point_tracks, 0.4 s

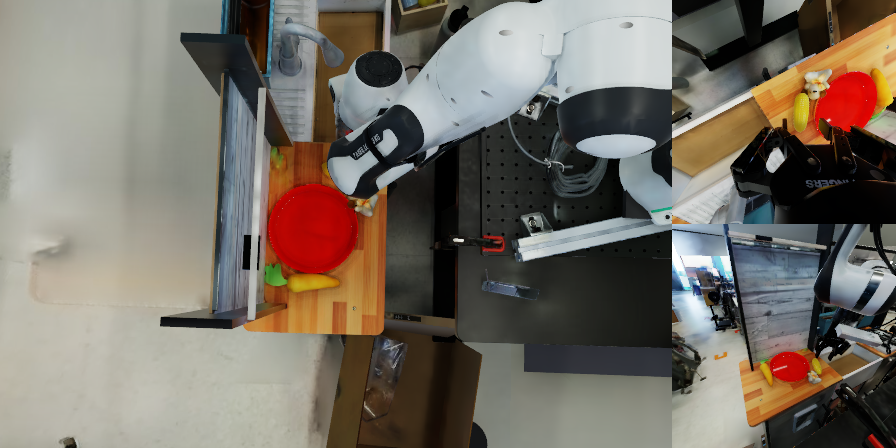R 24 -122 1218, -11 30 95, -43 84 -32, 57. Camera 1275, 0 -9 -100
0: (356.8, 135.6, 1.105)
1: (356.3, 146.5, 1.231)
2: (339.6, 178.3, 1.206)

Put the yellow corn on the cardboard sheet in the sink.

0: (354.3, 144.6, 1.126)
1: (355.7, 152.7, 1.252)
2: (337.3, 183.5, 1.230)
